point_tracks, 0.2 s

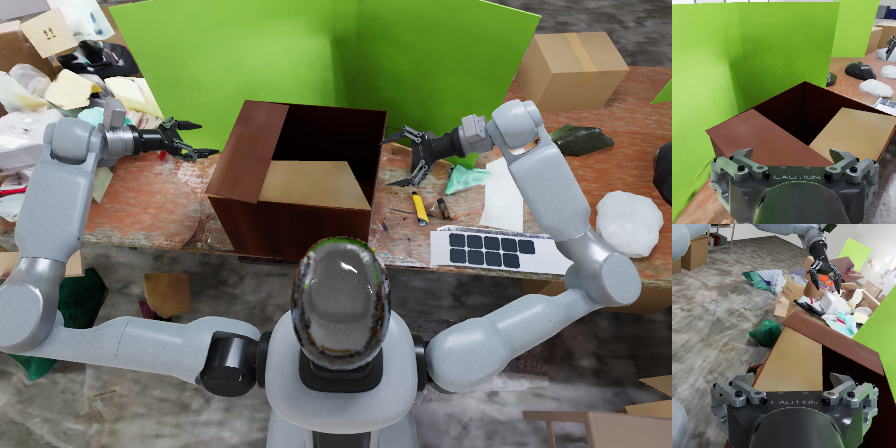R 110 -140 939, -86 19 48, -13 -98 16, 100. L -315 -213 994, 73 -16 67, 56 70 -44, 101. Camera 1913, -1 -51 -86
0: (431.8, 150.5, 0.881)
1: (386.3, 189.4, 0.929)
2: (378.7, 140.7, 0.948)
10: (161.3, 139.8, 0.914)
11: (220.7, 153.7, 0.968)
12: (200.2, 124.5, 1.021)

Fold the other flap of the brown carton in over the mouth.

done
